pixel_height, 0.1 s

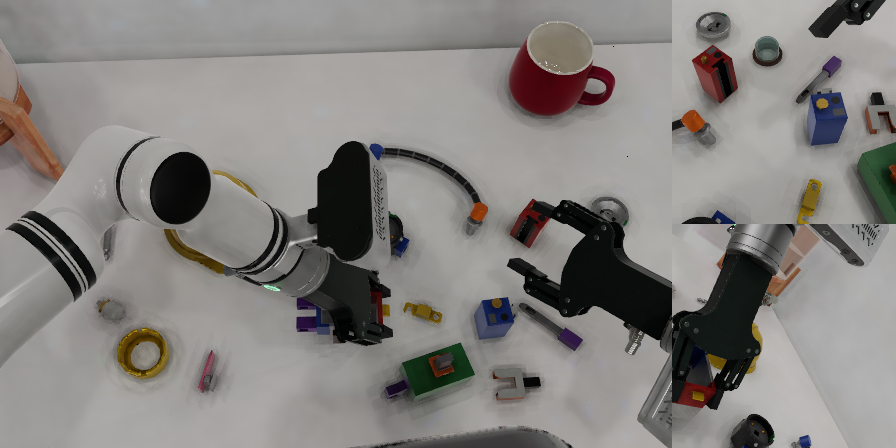R 184 614 275, -65 37 66, 31 -66 68, 51. L 42 706 239, 51 86 0, 1 0 -100, 36. Camera 775, 0 90 43, 100 0 0

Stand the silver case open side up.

R537241161500500500501 L376313060500500501488
